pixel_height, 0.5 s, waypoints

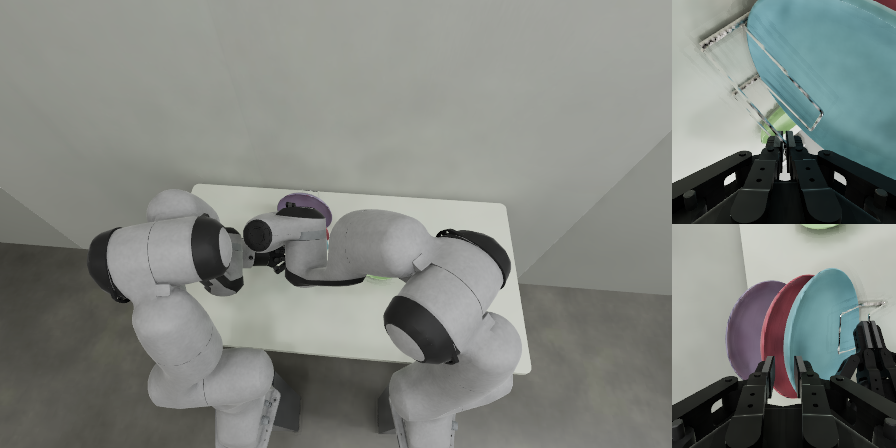R -147 958 569, 11 81 57, -16 58 -80, 19. L -144 1083 526, 87 45 19, 14 -61 78, 3. Camera 1181, -2 86 51, 100 2 0

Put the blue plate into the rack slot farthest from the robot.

R298223185500497499500 L299254098500500500497
